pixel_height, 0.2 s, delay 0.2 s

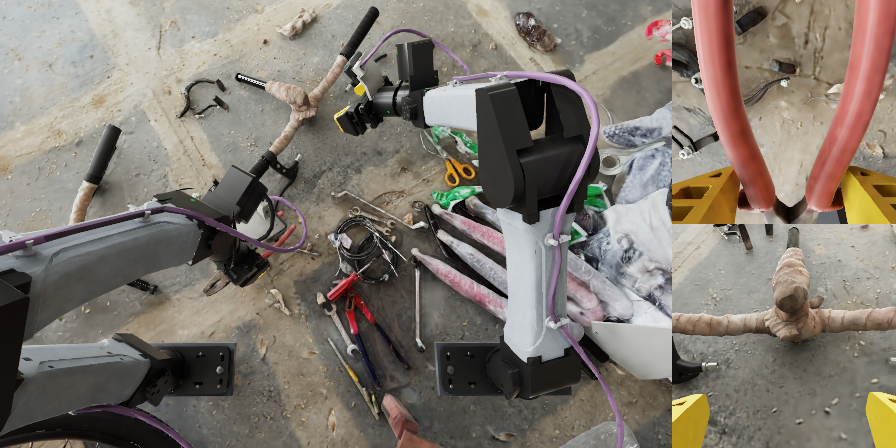R 30 645 444, -72 59 37, 51 10 85, 78. L -173 632 103, -1 100 -1, 69 0 -72, 48. Camera 799, 0 97 26, 100 0 0

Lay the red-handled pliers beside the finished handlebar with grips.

R350106148498501499501 L214247178501485499455
